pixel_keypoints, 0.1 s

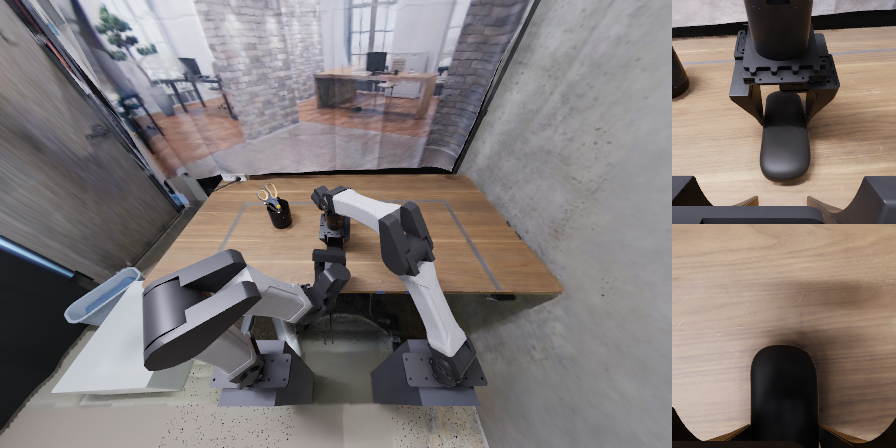R -5 77 748, 3 43 90, 100 4 -6, 60. L -16 162 673, 8 -41 91, 100 7 -5, 47. Camera 634, -1 -69 -73

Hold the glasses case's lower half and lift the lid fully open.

R497511500494528498504530502 L491605499504568498488566498
